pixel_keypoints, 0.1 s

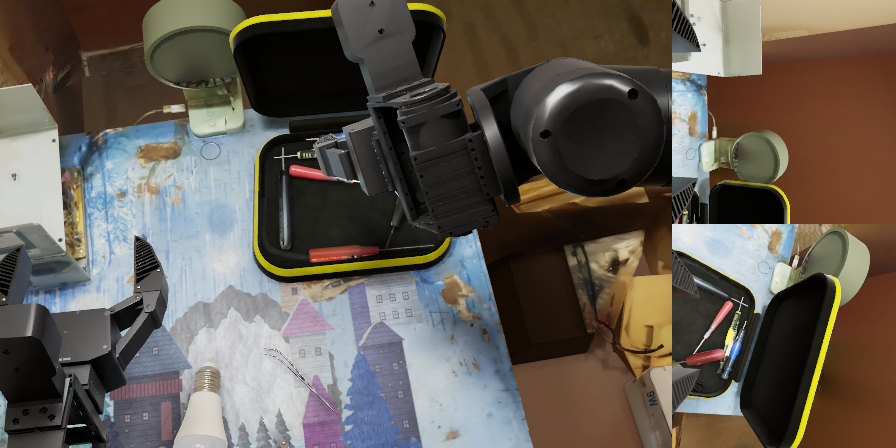R 27 -83 747, -21 -17 96, 92 -37 13, 57. L -223 12 700, -10 -77 63, 99 -9 4, 94. Camera 863, 0 -40 -92

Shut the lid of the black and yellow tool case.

R572336498494341497574300497
